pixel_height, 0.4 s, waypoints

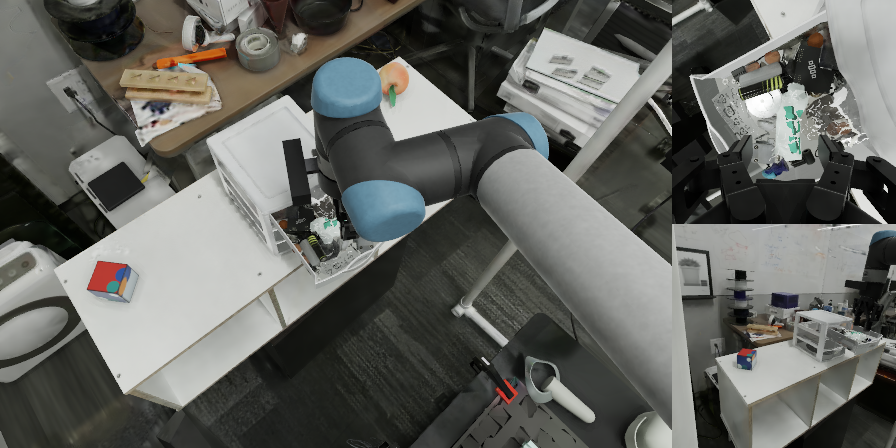R 12 663 356, 0 100 0, -18 0 98, 60. Camera 844, 0 89 46, 100 0 0

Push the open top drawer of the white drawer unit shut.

R355229183510545514501
